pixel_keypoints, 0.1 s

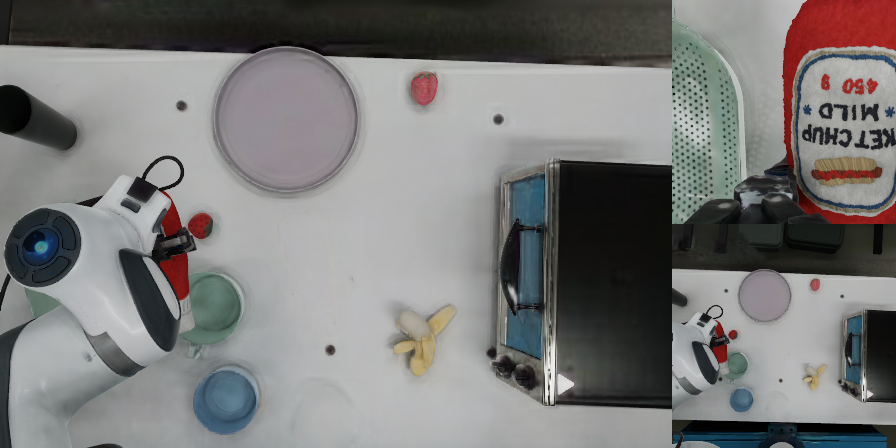R -267 45 880, -1 5 100, 96 -29 3, 60. Camera 1054, 1 -4 -100

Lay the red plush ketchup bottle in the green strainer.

R287550501303555501327543500
